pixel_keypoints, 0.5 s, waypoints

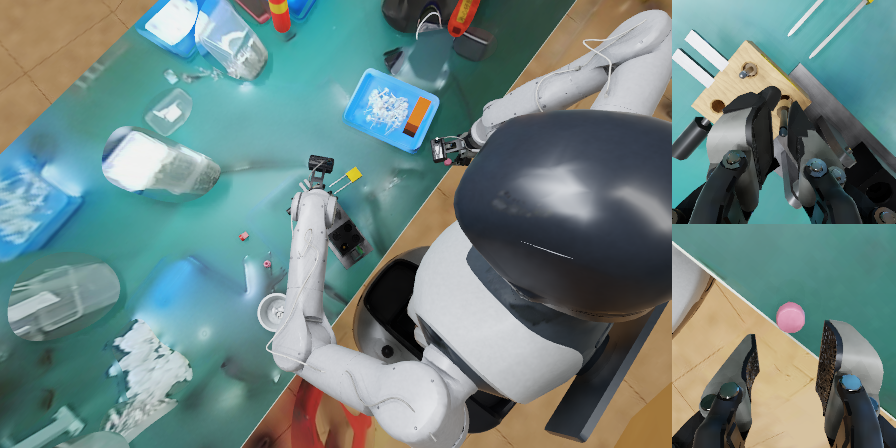R 377 -214 1193, -21 22 95, -10 -98 20, 39. L -35 -89 1127, 6 -23 97, 99 16 -3, 4. Camera 1179, 1 -20 -98

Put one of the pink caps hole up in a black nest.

R636379507616413507613392505 L485467503491457503487457502
